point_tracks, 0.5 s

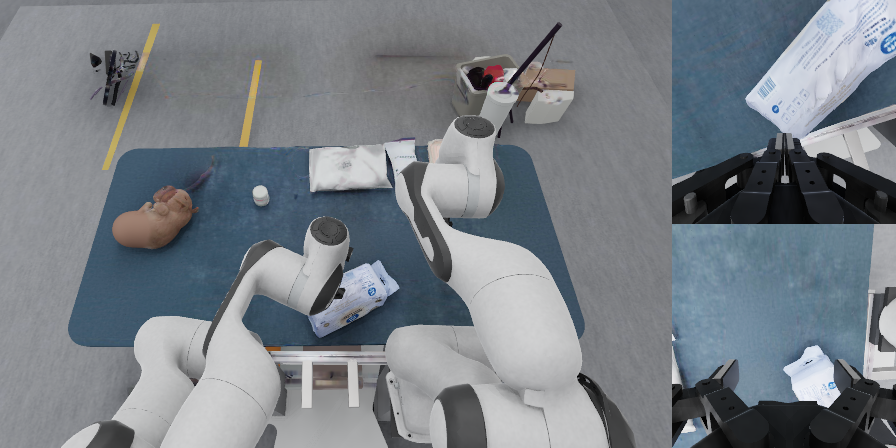R 243 -8 978, 1 50 87, -4 87 -50, 85. L -45 179 1008, -10 51 85, 93 36 -11, 1. Camera 1160, -1 -48 -88
0: (446.4, 193.1, 0.874)
1: (433.2, 202.8, 1.004)
2: (436.7, 239.8, 0.952)
10: (321.4, 275.7, 0.905)
11: (322.1, 296.3, 1.006)
12: (314.3, 293.1, 1.009)

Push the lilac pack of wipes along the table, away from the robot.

10: (346.6, 297.4, 0.910)
11: (343.9, 315.7, 1.011)
12: (335.9, 314.9, 1.010)
